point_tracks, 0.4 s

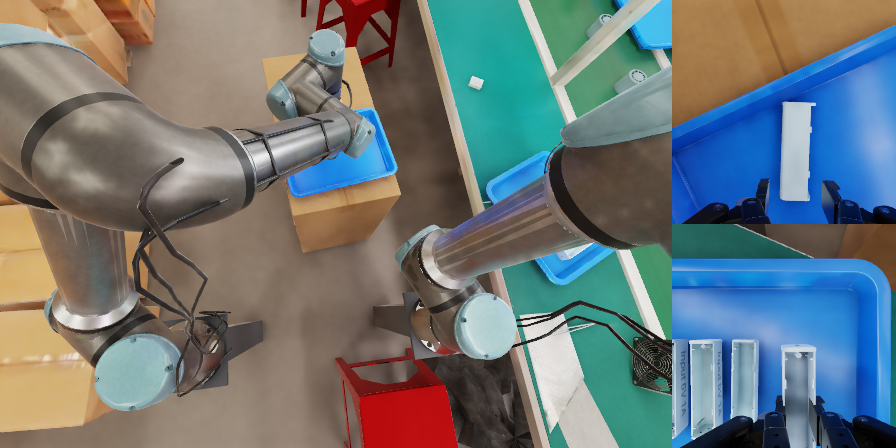R 585 -103 783, -6 28 96, -50 -84 22, 23. L -37 -263 865, -6 29 96, 98 18 1, 47. Camera 764, 6 -28 -96
0: (590.8, 165.4, 0.668)
1: (556.2, 192.8, 0.778)
2: (545.7, 180.0, 0.788)
10: (324.4, 110.0, 0.750)
11: (334.5, 138.7, 0.865)
12: (312.6, 134.5, 0.864)

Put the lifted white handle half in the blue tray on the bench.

0: (583.7, 172.0, 0.686)
1: (548.1, 194.5, 0.799)
2: (543.3, 188.6, 0.804)
10: (324.7, 115.3, 0.772)
11: (334.5, 142.6, 0.887)
12: (313.3, 138.5, 0.887)
